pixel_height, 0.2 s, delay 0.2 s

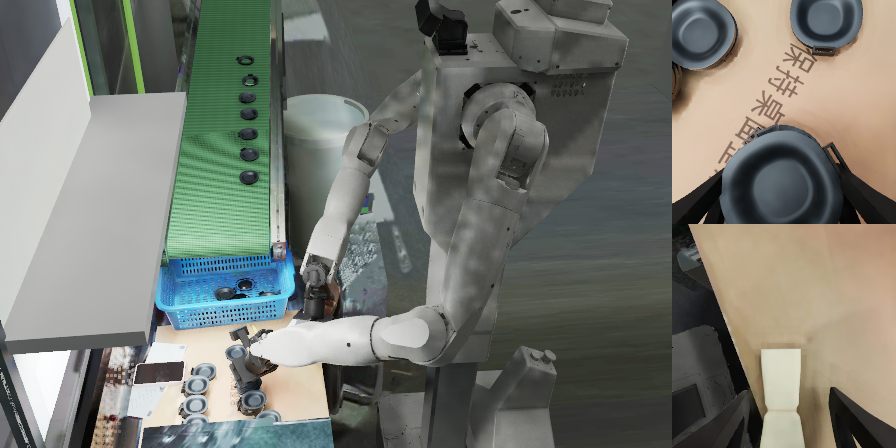R -68 1392 1423, -7 88 -47, -97 5 25, 50. L -229 1364 1297, -31 87 39, 80 2 60, 62. Base. Head -6 61. Camera 1418, 0 56 83, 100 0 0

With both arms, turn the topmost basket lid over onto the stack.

R311350021500500500500 L248378043500500500496 B500500500 E500500
